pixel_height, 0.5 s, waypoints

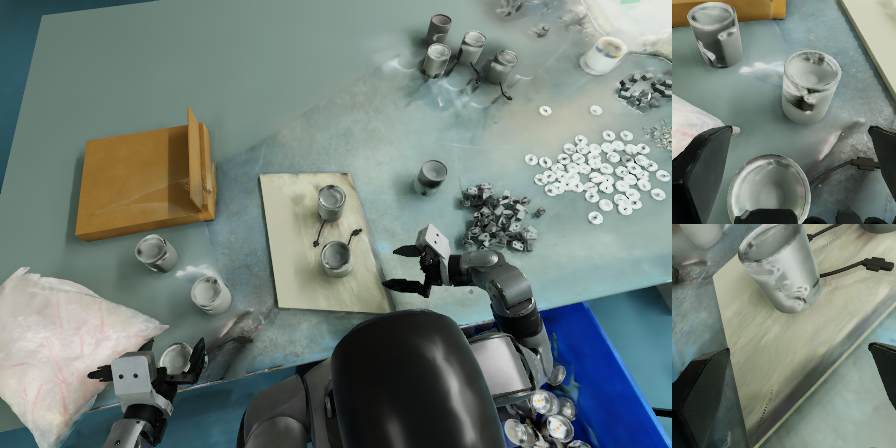R 112 638 193, -85 50 16, 37 36 85, 80. L -269 592 46, -1 53 85, 100 -2 2, 80. Camera 712, 0 91 41, 100 0 0

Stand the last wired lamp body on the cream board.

R393267074500500500501 L160388119506487502501
